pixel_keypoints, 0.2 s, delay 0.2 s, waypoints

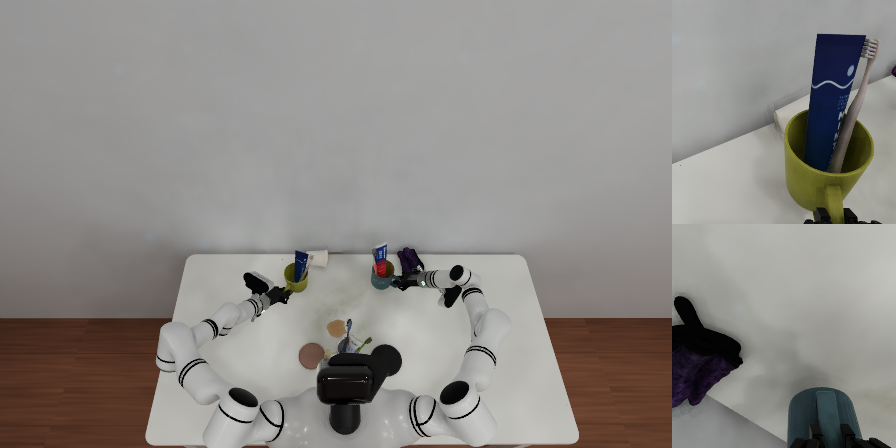R 228 207 1503, -48 14 87, -63 64 -45, 17. L -183 243 1476, 36 -6 93, 85 44 -30, 15. Camera 1469, 1 -57 -82

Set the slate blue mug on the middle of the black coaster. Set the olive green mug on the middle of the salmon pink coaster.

R583583499562580497560586502 L432612500451602501447598498
